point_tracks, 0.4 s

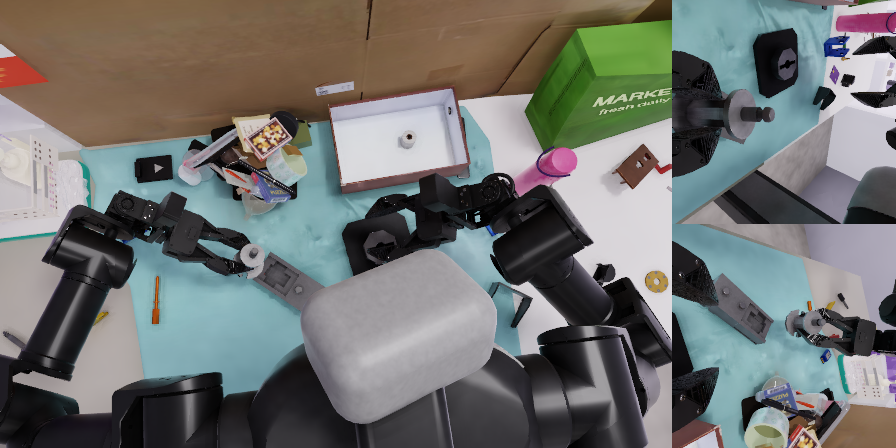R 62 19 916, -78 21 59, -2 -95 31, 63. L -171 72 970, 83 37 42, -20 89 -41, 26. Camera 1116, 0 -16 -99
0: (426.2, 220.5, 0.846)
1: (370.2, 255.8, 0.903)
2: (368.3, 213.4, 0.929)
10: (192.2, 238.8, 0.920)
11: (246.7, 271.4, 0.961)
12: (252.9, 250.0, 0.979)

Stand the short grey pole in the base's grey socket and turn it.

0: (360.1, 213.3, 0.852)
1: (318.4, 262.8, 0.902)
2: (305.7, 222.6, 0.930)
10: (226.8, 244.6, 0.944)
11: (285.4, 265.1, 0.967)
12: (287.5, 255.7, 0.975)
